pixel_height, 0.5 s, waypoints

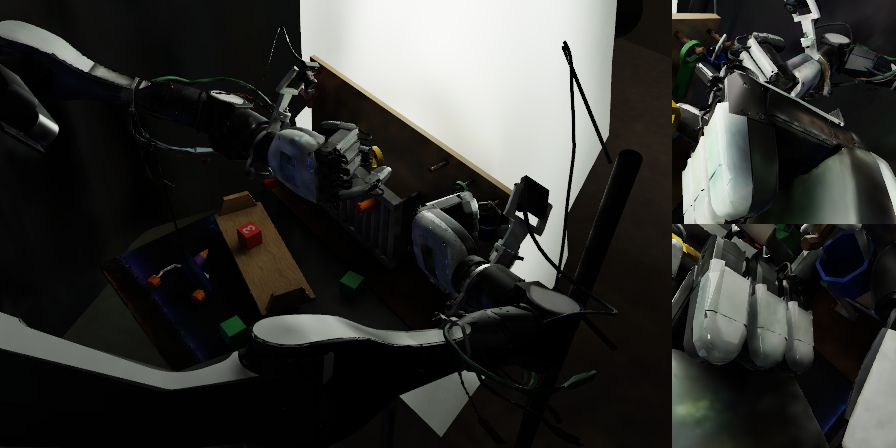R 198 571 634, 46 61 65, 81 1 -59, 30, tips 37 98 65, 38 42 71, 24 73 2, 39 70 -12, 51 69 -27. L 53 537 726, 87 40 29, 37 -16 -91, 30, tips 11 -102 87, 10 -46 88, 14 -77 23, 30 -77 13, 48 -76 3. Camera 775, 0 67 75, 100 0 0

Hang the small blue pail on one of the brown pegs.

R486227203500500500511t500501500i500499500 L374165238500500500470t500500500
